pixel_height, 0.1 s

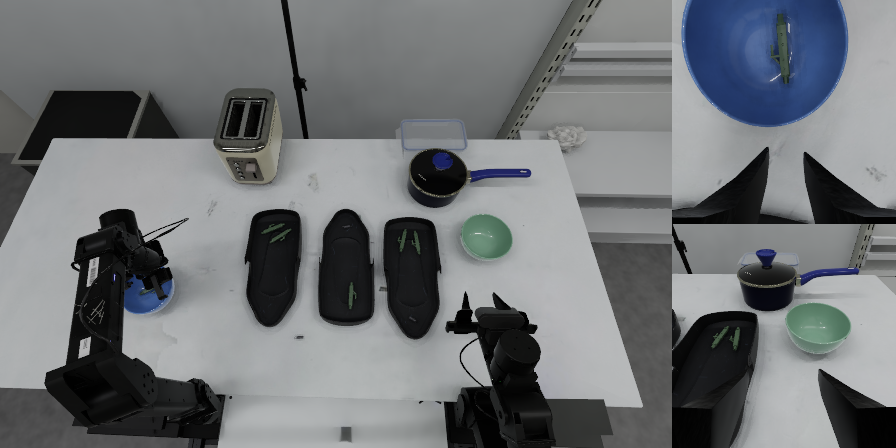R 288 767 197, 4 42 91, 100 0 -4, 59. L -436 803 284, -6 98 18, -45 -19 88, 26. Camera 914, -3 90 44, 100 3 0

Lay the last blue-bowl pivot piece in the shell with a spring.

R480298147500500500501 L143279103496494501501
